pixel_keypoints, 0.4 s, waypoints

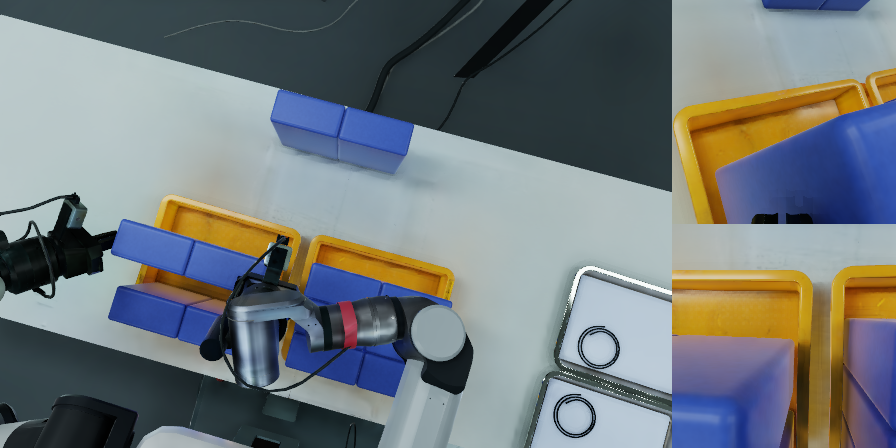R -124 117 981, -2 -19 98, 96 27 7, 0. L -431 28 1007, 65 -26 71, 73 49 -48, 0. Camera 1269, -1 -8 -100

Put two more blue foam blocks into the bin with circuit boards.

R424628497426592497436596498 L220553498287530496282522497
